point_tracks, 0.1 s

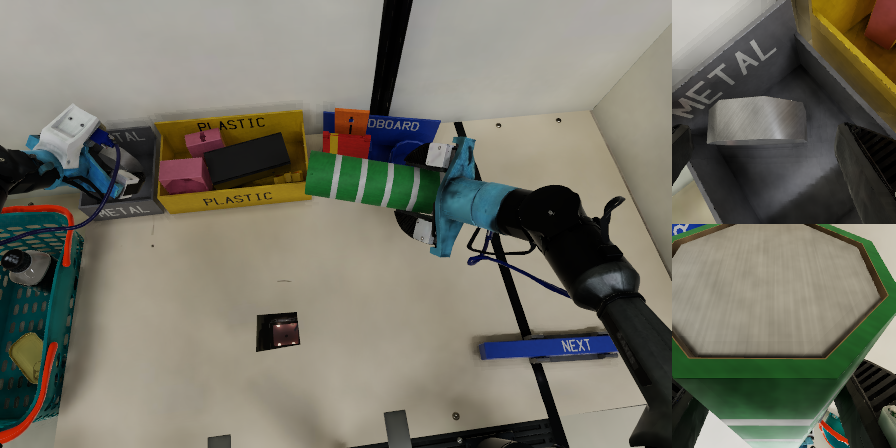R 116 -57 630, -50 -23 84, -17 97 17, 68. L -415 -114 738, 12 -21 97, 85 53 1, 91. Camera 706, 2 -42 -91
0: (467.5, 202.0, 0.530)
1: (414.6, 160.5, 0.623)
2: (403.6, 215.2, 0.638)
10: (61.8, 166.9, 0.621)
11: (138.0, 178.5, 0.738)
12: (87.3, 146.7, 0.737)

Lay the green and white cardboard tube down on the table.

0: (467.5, 202.0, 0.530)
1: (412.1, 172.7, 0.626)
2: (405.9, 203.3, 0.635)
10: (43.4, 149.1, 0.561)
11: (129.9, 165.0, 0.679)
12: (74.3, 129.2, 0.677)
